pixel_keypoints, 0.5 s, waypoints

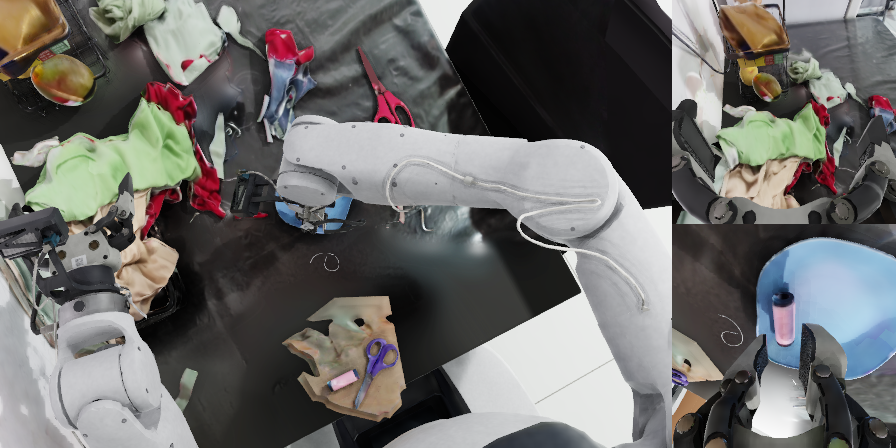R -35 -18 1072, -3 26 96, 16 -95 26, 27. L -319 -42 795, -29 -89 35, 95 -30 3, 121. Camera 1107, 0 -10 -99

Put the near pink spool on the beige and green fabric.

R479453521479495522480478515
